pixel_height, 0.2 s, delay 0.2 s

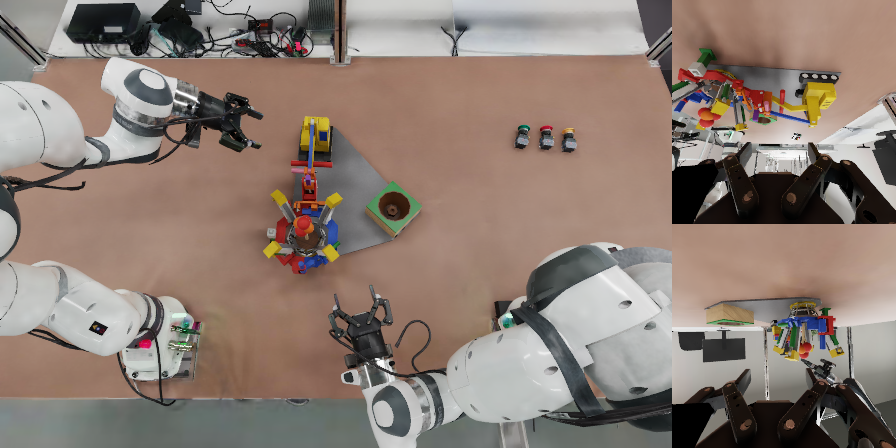R 38 878 144, -25 13 96, -97 -2 -25, 84. L -200 783 549, 78 62 1, -2 1 100, 85. Camera 1058, 0 94 34, 100 0 0

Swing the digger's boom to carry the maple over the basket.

R353290180500500500501 L260136254500501500499
